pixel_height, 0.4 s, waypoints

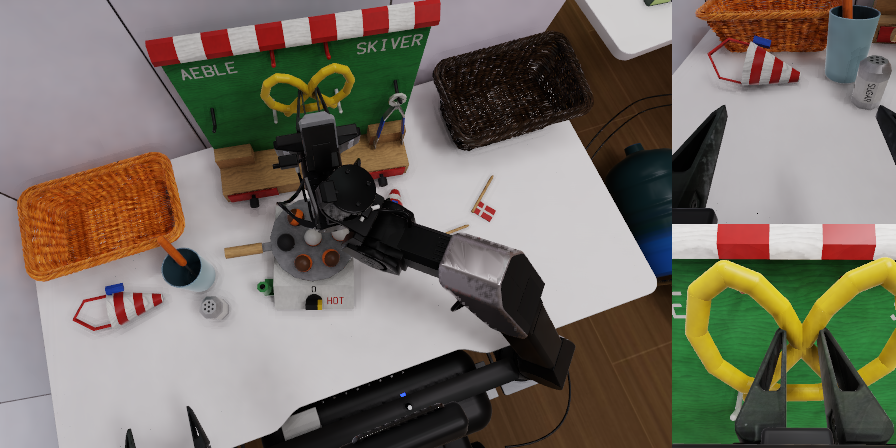R -39 522 340, -18 -18 97, 98 -1 18, 17. L -281 735 -129, -35 3 94, 94 4 35, 92. Camera 845, 0 96 27, 100 0 0

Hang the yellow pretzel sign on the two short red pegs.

R307096324500500500483
